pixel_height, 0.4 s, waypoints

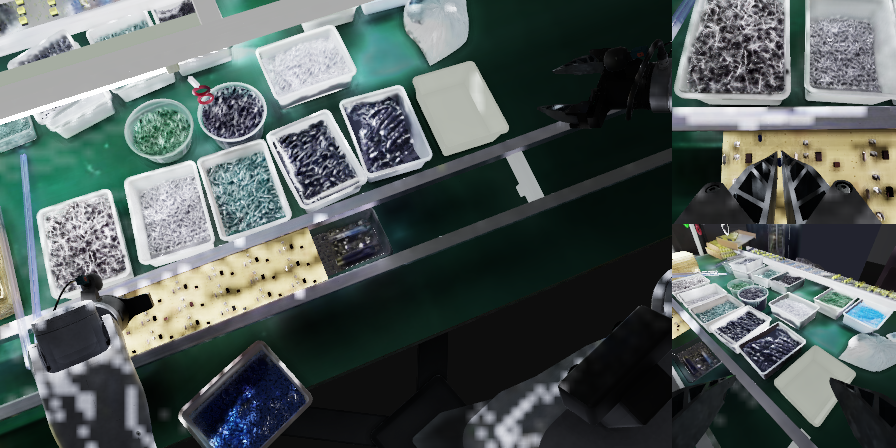R 356 744 537, -73 57 38, 46 -1 89, 78. L -376 940 219, -17 90 41, 93 0 37, 2. Camera 1058, 0 93 37, 100 0 0

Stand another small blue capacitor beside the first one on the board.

L119304113500500500498
